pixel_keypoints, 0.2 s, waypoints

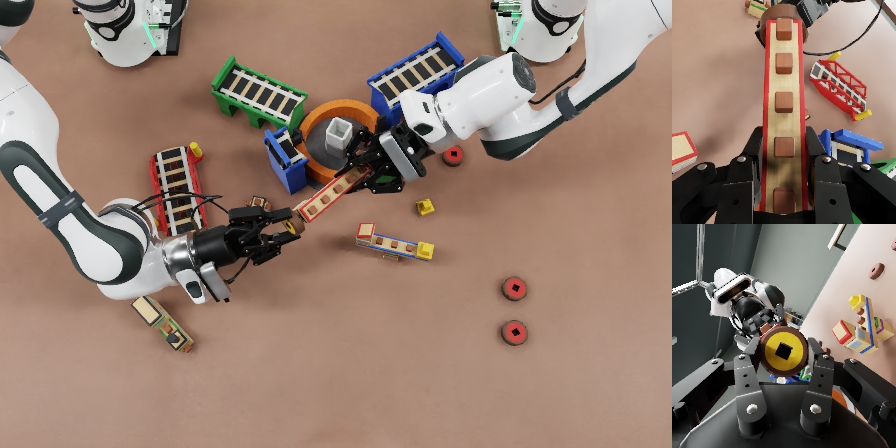R -83 1 894, 95 -30 -1, 21 65 73, 52. L 21 -82 917, -75 41 51, -58 -79 -22, 32. Camera 1059, -1 -33 -94

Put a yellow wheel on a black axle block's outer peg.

R394527501453489517458505484 L563388498507428502514440494
